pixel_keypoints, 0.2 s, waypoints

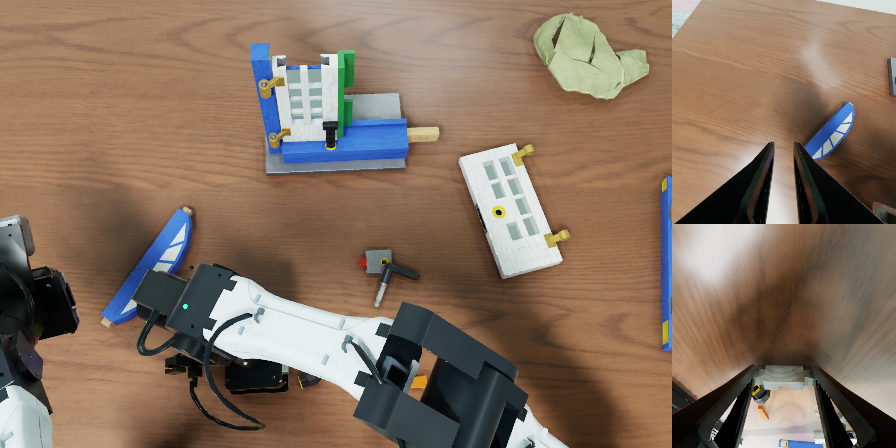R -80 167 879, 17 34 93, -5 -94 35, 57. L -335 64 787, -15 -33 93, 97 -23 7, 19. Camera 901, 0 -34 -94

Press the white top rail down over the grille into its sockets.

R406667476434714489433671472 L175659500225578500187592500
